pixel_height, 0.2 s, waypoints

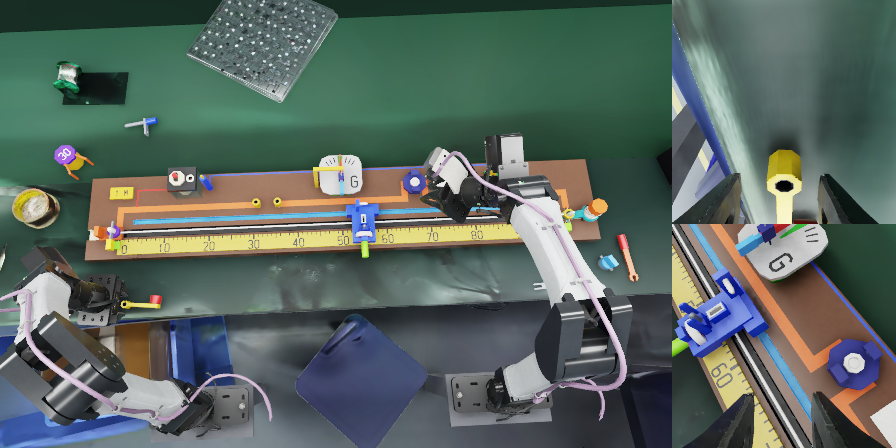R 187 922 324, -63 73 24, 49 14 86, 27. L -469 1055 115, 14 99 -1, 5 1 100, 36. Camera 1084, 0 96 27, 100 0 0

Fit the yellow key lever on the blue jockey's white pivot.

R430193162500500500501 L124305017500499501501
